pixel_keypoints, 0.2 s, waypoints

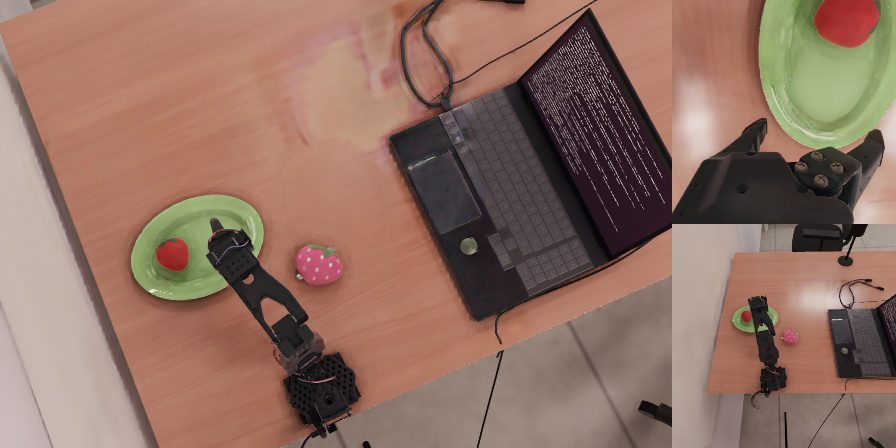R -161 57 1527, -4 17 98, -41 -90 14, 74. Camera 1587, 0 -21 -98

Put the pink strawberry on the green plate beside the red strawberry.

R461554501458617499469525502
